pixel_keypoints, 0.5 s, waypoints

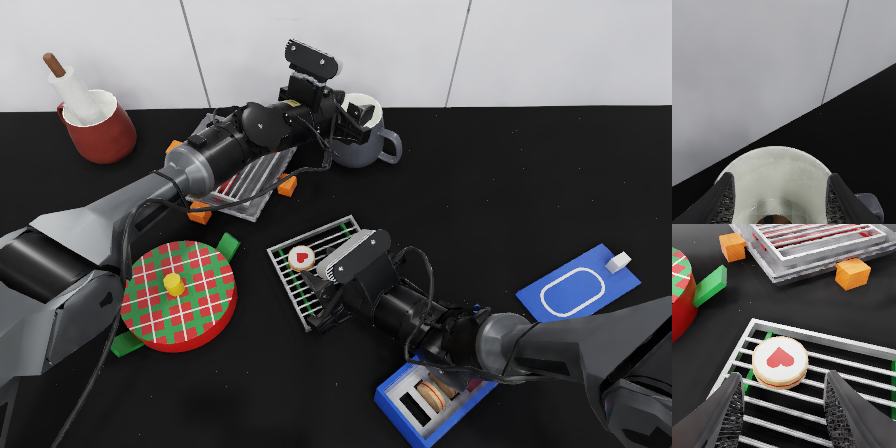R -17 55 665, -63 -31 72, 72 -58 39, 40. L 24 -172 742, 59 -34 73, 77 49 -40, 47. Camera 628, 0 -56 -83

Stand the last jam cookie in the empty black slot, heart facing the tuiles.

R526605544447573536487528541 L464346500536337499498308501
